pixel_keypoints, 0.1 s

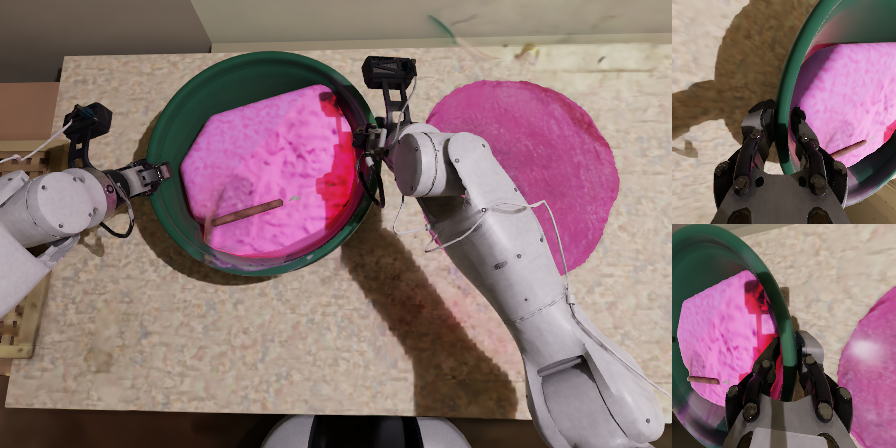R 53 -150 817, -31 -33 89, 95 -6 31, 19. L -292 -85 819, 26 -30 92, 91 -24 -34, 18. Camera 854, -6 -25 -97

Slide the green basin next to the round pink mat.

R560374481524351485534351478 L270436482325405487316411480
